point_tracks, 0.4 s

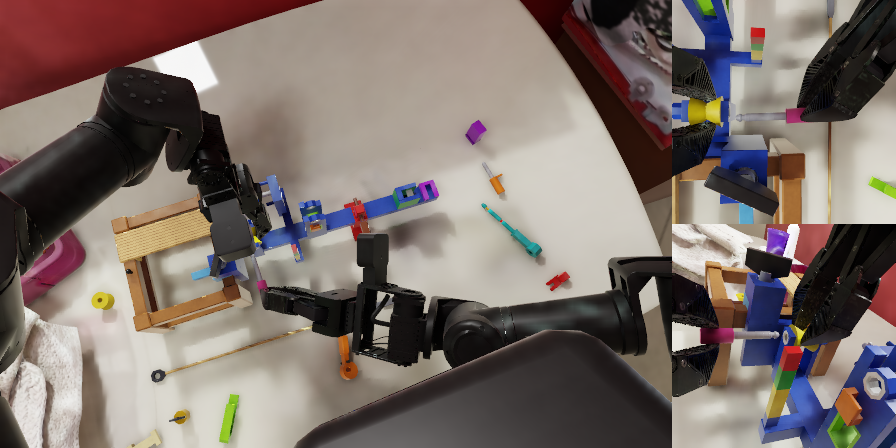R -112 116 820, -83 -12 55, 55 -1 83, 14. L -145 20 841, 8 46 88, -95 29 -7, 21. Camera 942, 0 -24 -97
0: (328.0, 309.0, 0.755)
1: (261.4, 295.2, 0.806)
2: (275.2, 292.6, 0.835)
10: (231.6, 200.2, 0.735)
11: (238.6, 239.6, 0.840)
12: (261.8, 232.6, 0.843)

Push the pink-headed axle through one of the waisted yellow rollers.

0: (328.0, 310.6, 0.754)
1: (265.3, 292.4, 0.812)
2: (273.4, 291.2, 0.829)
10: (231.4, 200.2, 0.735)
11: (244.4, 237.8, 0.840)
12: (255.8, 234.3, 0.842)
